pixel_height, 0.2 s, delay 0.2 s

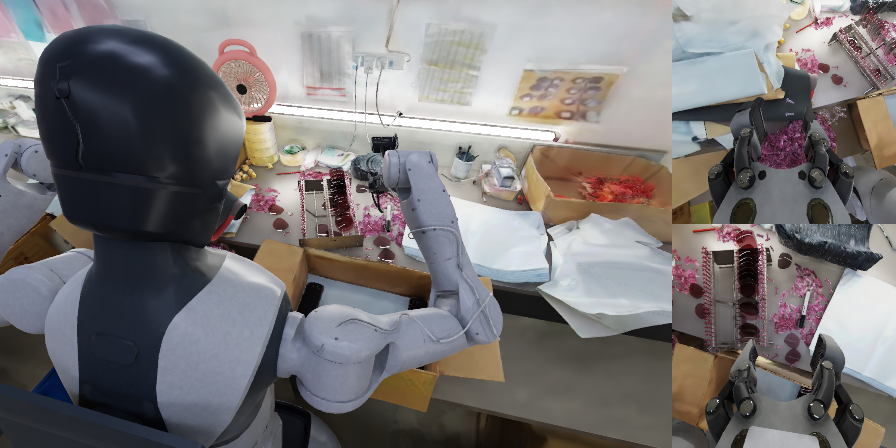R 139 561 690, -6 75 66, 100 1 8, 78. L -516 512 702, 38 62 69, 89 -6 -44, 50. Camera 935, 0 71 70, 100 0 0

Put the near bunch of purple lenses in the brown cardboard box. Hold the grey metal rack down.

R366199343484498498499 L176176403493493499499
